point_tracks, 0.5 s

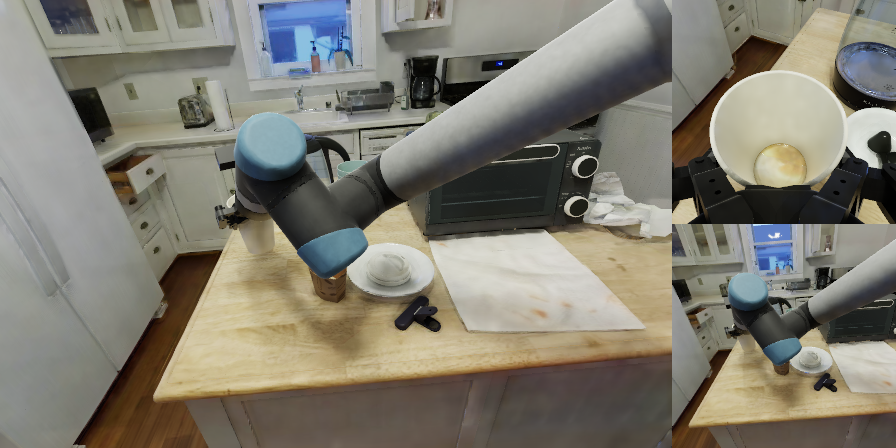R -157 -12 597, -30 26 92, 88 -29 37, 74. Camera 405, -7 -87 -49
0: (259.9, 197.1, 0.487)
1: (230.8, 224.9, 0.579)
2: (278.2, 211.3, 0.614)

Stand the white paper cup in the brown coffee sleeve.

0: (325.4, 201.5, 0.430)
1: (280.3, 229.3, 0.522)
2: (329.3, 214.0, 0.558)
